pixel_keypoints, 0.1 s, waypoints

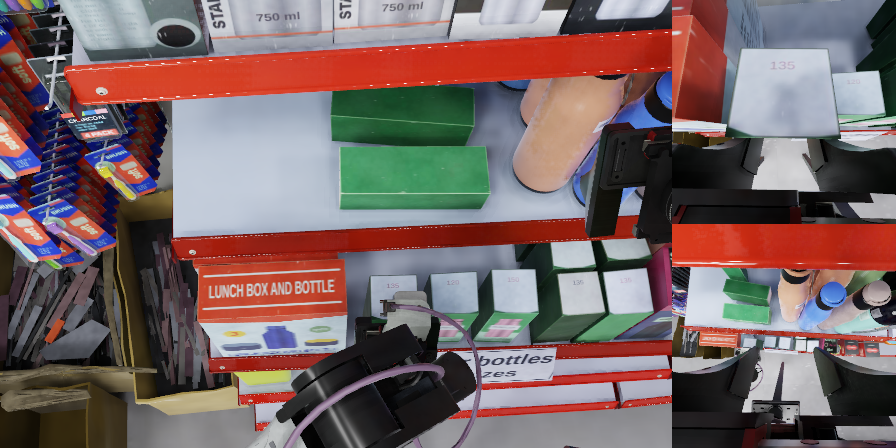R 277 -43 653, -9 -55 83, 99 -10 5, 87. L 80 154 1054, -3 -64 76, 100 -1 4, 62. Camera 884, 0 -38 -93

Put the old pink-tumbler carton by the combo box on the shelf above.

R861543500 L565764426571654430540656431
